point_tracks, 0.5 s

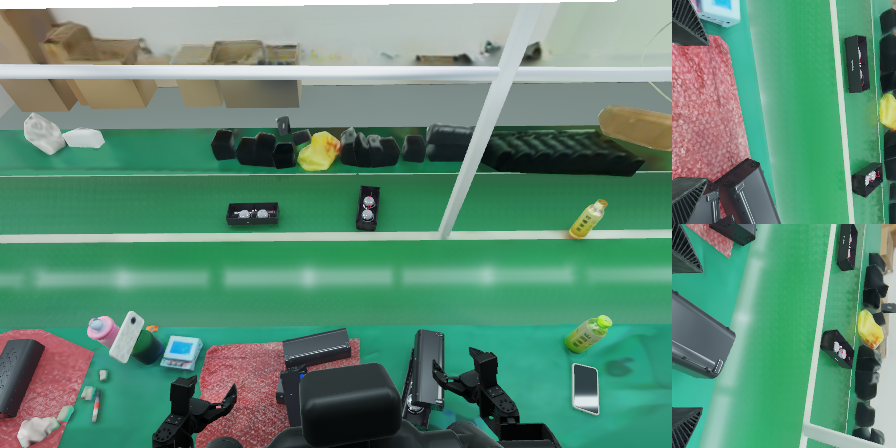R 325 363 1023, -24 -28 93, 96 -24 18, 108. L -325 428 997, 17 -24 96, 98 15 -14, 108. Camera 1244, -1 -64 -77
0: (475.9, 381.0, 0.911)
1: (429.9, 358.9, 1.011)
2: (470.5, 345.4, 1.034)
10: (194.8, 410.6, 0.882)
11: (240.2, 383.7, 0.988)
12: (196.9, 374.1, 1.005)

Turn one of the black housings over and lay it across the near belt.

0: (451.8, 365.9, 0.941)
1: (411.0, 339.2, 1.039)
2: (452.0, 333.5, 1.062)
